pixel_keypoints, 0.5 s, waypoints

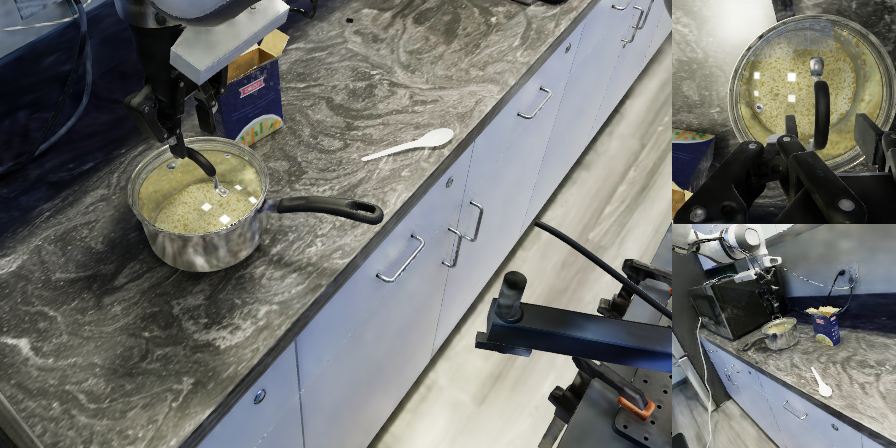R -167 -102 791, 2 67 74, -56 62 -54, 47. Camera 699, 0 -67 -75

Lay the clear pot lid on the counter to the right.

R341277538377375535338425533
